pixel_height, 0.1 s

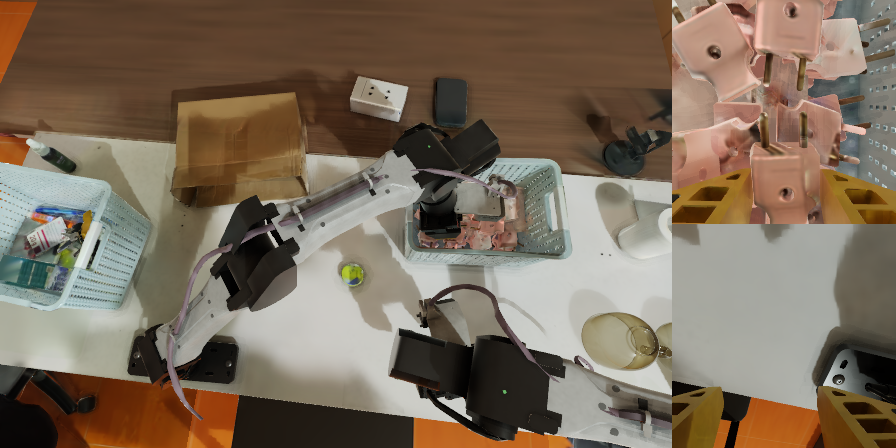R 146 621 -37, 1 100 -1, 98 -1 19, 49. L 182 642 220, 37 93 -6, -7 -4 -100, 32. Camera 719, -4 95 32, 100 4 0

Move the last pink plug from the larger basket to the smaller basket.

R443368098500500500501 L450223075499501499468
